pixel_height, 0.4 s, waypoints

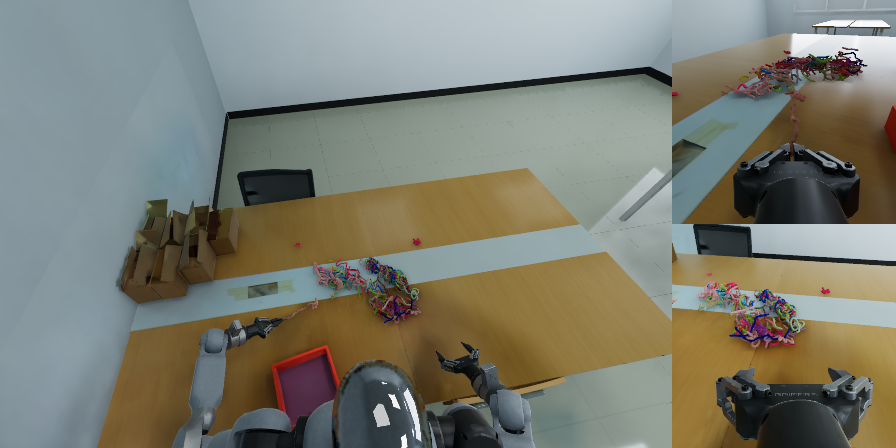R 391 1135 358, -22 59 78, 96 -2 29, 102. L -273 1257 516, 74 46 50, 55 1 -83, 6. Camera 1308, -2 76 65, 100 3 0

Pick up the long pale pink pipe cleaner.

L282320053500500500494
